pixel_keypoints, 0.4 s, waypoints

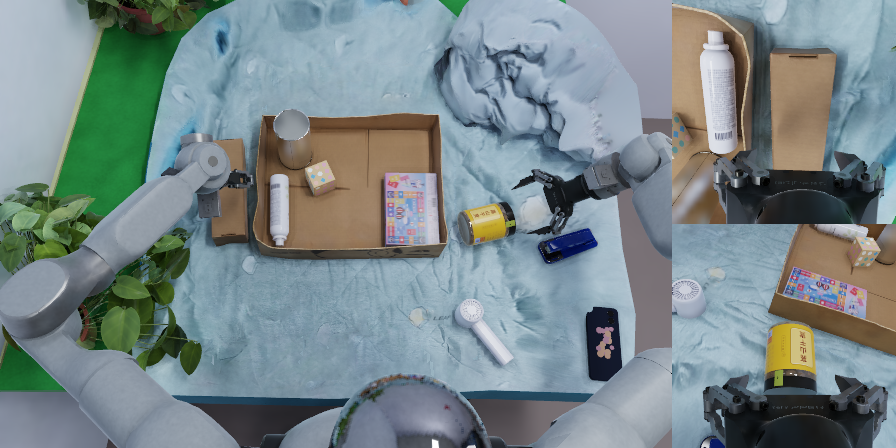R 407 -27 1299, -60 30 74, -26 -95 18, 101. L -251 -86 1339, -2 6 100, -100 9 -2, 92. Camera 1302, 0 -40 -92

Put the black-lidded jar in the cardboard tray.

R729455500690523500672442500 L380436504364450503416444504
